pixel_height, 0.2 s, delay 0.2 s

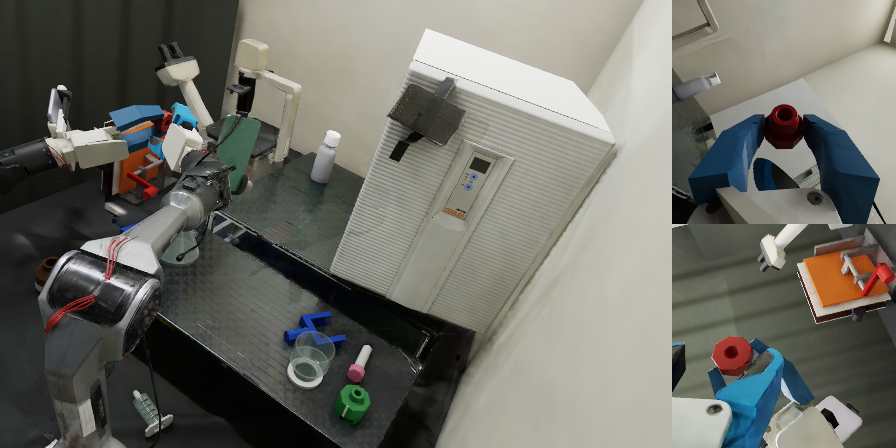R -212 402 865, -42 14 90, -18 96 -23, 58. L -240 409 891, 74 -36 57, -5 -88 -48, 35. Camera 786, 15 51 85, 96 -29 0

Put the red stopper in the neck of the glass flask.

R168123381500500499499 L158121376500500500465
